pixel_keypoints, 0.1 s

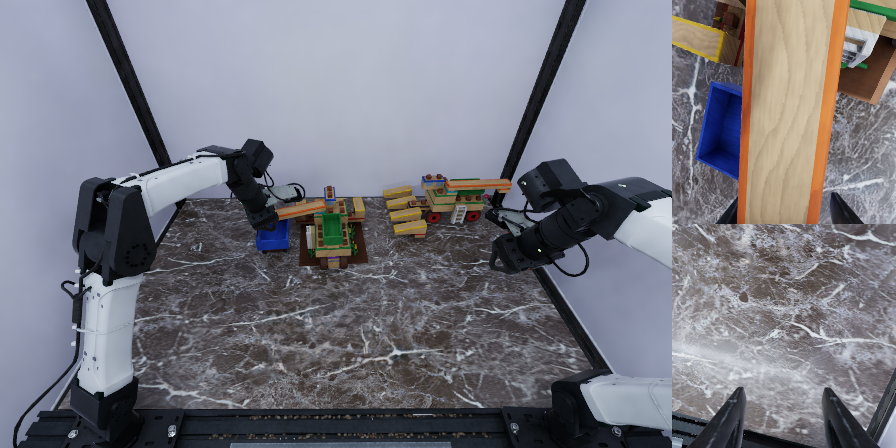R 336 78 615, -10 44 89, 96 -19 20, 43. L -180 -8 827, 17 48 86, 41 76 -51, 49. Camera 660, -1 -76 -65

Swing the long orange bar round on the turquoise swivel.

R708522500652563499680551501 L418463449444510459432488454
